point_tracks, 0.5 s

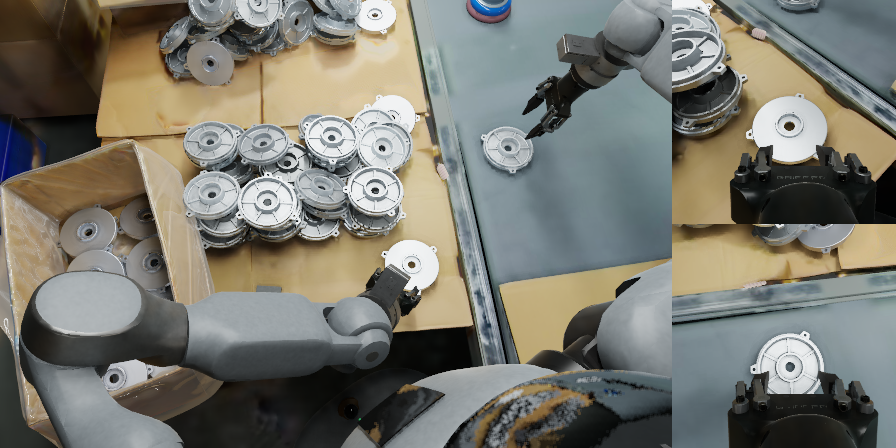R 412 -215 1027, -25 33 91, 5 -93 36, 60. L 135 112 954, 36 -15 92, 80 55 -23, 53. Camera 983, 0 -38 -92
0: (565.1, 92.1, 0.918)
1: (528.5, 140.6, 1.013)
2: (525.0, 109.0, 1.041)
10: (387.7, 297.1, 0.843)
11: (418.6, 290.4, 0.945)
12: (388.0, 269.3, 0.962)

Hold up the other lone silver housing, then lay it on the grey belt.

0: (565.2, 92.1, 0.918)
1: (528.5, 140.6, 1.013)
2: (525.0, 109.1, 1.041)
10: (390.2, 288.7, 0.858)
11: (422.5, 281.5, 0.957)
12: (391.7, 261.0, 0.975)
